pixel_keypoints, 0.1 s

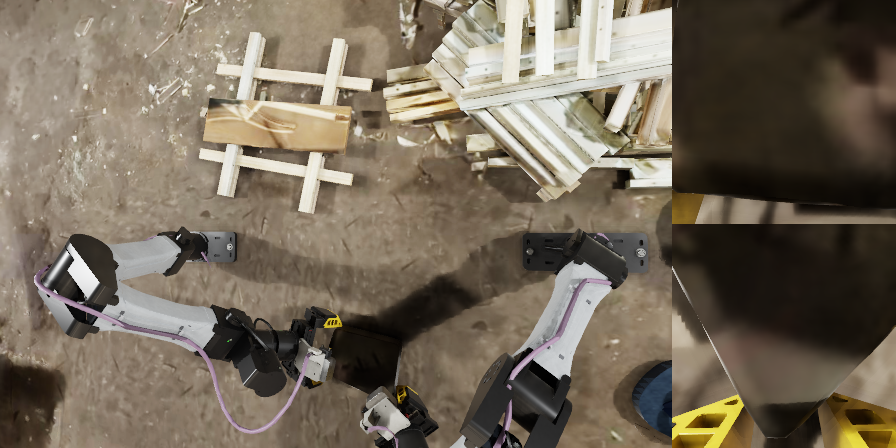R 112 337 844, -17 -45 88, 73 -65 -19, 32. L -11 253 889, 84 18 52, -22 97 3, 93. Camera 883, -29 -5 -96

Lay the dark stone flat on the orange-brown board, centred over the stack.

R572843473539767471557746473 L440691467490736462502658465
